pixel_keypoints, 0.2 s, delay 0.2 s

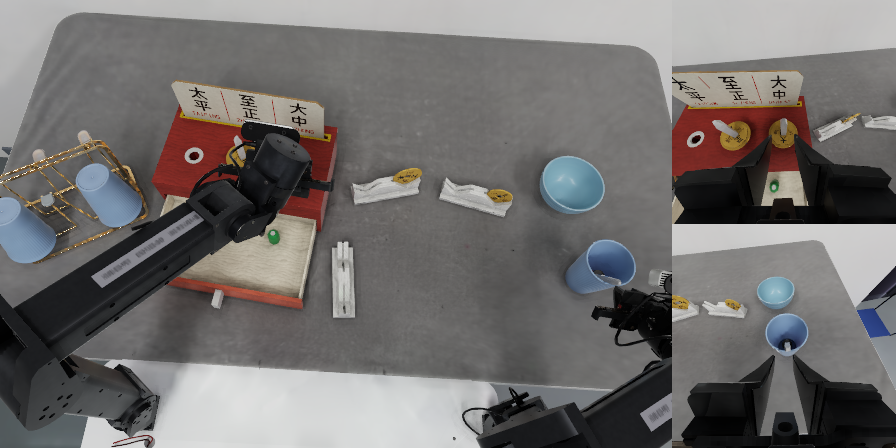R 457 110 750, 6 -37 93, 99 17 1, 25. L -80 -100 778, 12 -42 90, 99 16 -5, 28. Camera 876, 2 -38 -92

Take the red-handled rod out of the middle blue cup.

R836672499779601499804607498 L434448500467412500436406500
